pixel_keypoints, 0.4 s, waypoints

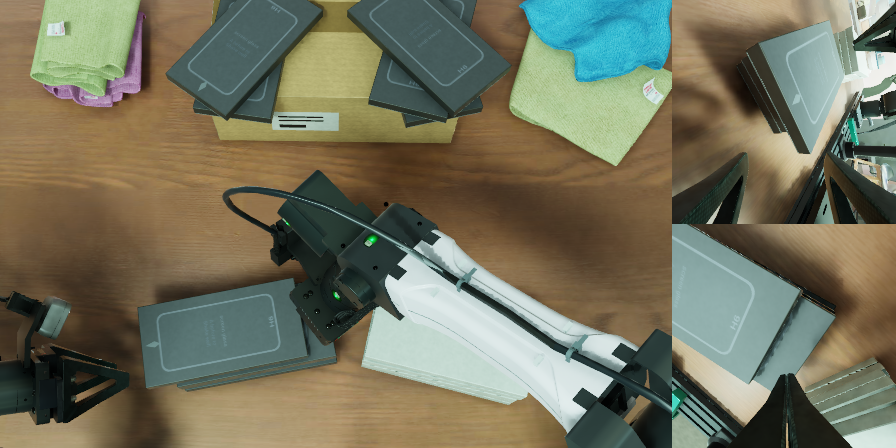R -14 98 815, -28 34 90, 74 -52 43, 0. L -260 174 820, 86 -2 52, 52 3 -86, 55. Camera 904, 0 -35 -94

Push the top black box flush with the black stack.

R522574476479620479492604480 L171704485286750515267680503
